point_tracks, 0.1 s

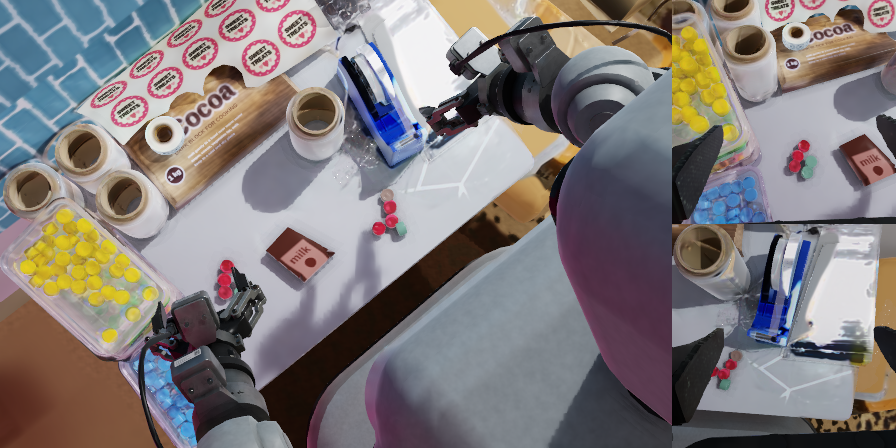R 140 -171 1069, -34 -18 92, 72 -69 13, 94. L -168 76 1041, -27 -50 82, 90 -43 3, 94. Camera 1280, 0 -17 -99
0: (497.3, 90.1, 0.958)
1: (416.1, 117.5, 1.061)
2: (479.5, 57.0, 1.076)
10: (212.7, 347.8, 0.943)
11: (240.0, 266.4, 1.043)
12: (155.5, 306.8, 1.040)

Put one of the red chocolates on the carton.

0: (468.1, 123.1, 0.990)
1: (402.5, 149.4, 1.100)
2: (460.5, 101.9, 1.113)
10: (189.6, 352.6, 0.961)
11: (233.5, 291.7, 1.070)
12: (160.4, 319.7, 1.075)
